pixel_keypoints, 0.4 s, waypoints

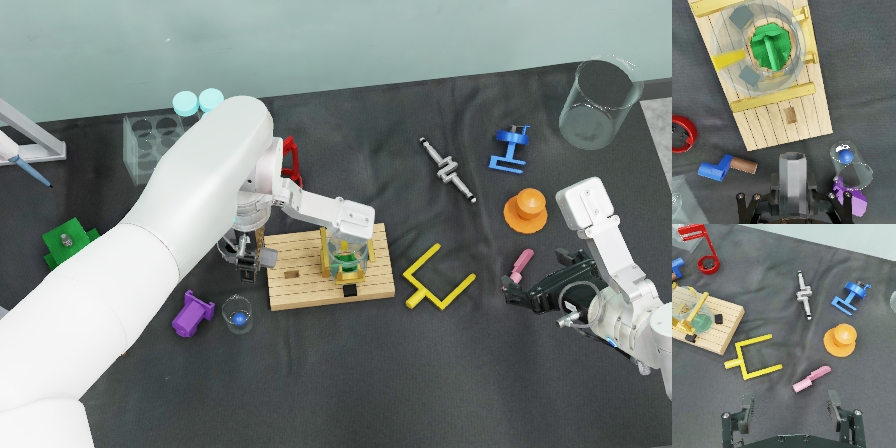R 239 57 987, -33 -25 91, 88 -42 20, 69. L -106 38 1091, -2 40 92, -13 91 -40, 24. Camera 1083, 0 -44 -90

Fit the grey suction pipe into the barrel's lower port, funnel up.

R763622500667597500734547501 L439496511445565513443544505
